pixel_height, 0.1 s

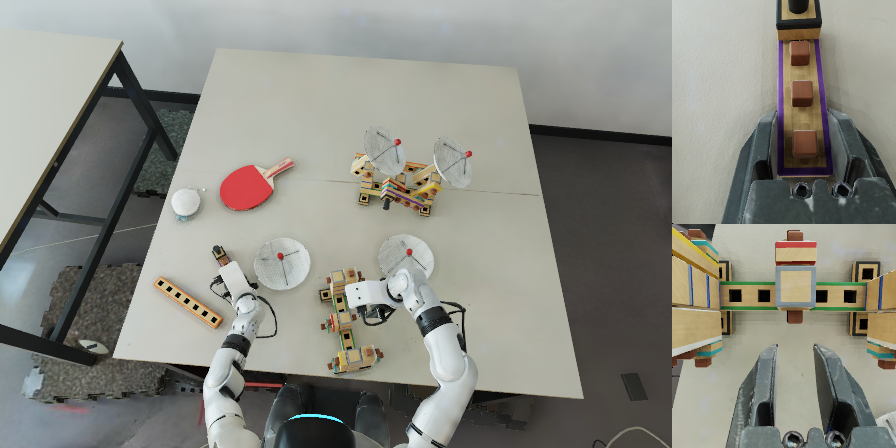R 81 901 250, -47 88 -10, -19 1 98, 23. L -278 1036 380, -48 51 72, 83 -1 56, 31. Camera 1050, 1 88 47, 100 -1 0

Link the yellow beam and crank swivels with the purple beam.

R366310148500500500501 L234278011499501500469
